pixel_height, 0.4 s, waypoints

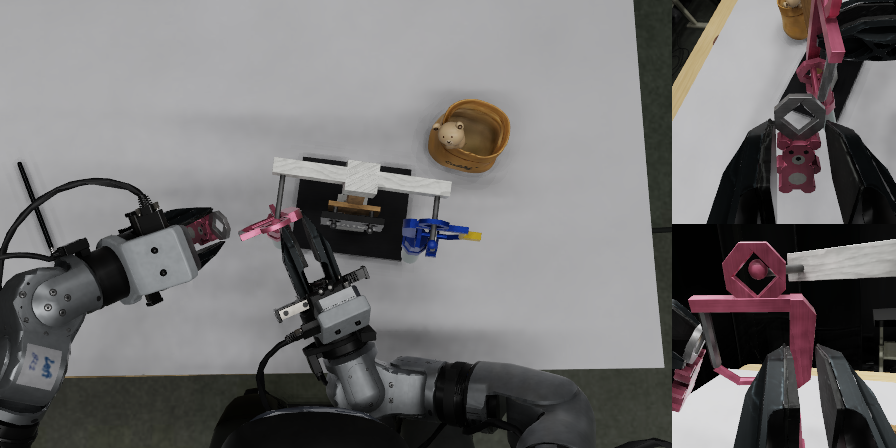R -39 838 154, -36 -28 89, 91 10 41, 13. L -122 827 148, 71 54 46, 35 30 -89, 28. Camera 1028, 0 98 18, 100 0 0

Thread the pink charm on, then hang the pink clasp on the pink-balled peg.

R297211193500501501487 L212226201500500500472
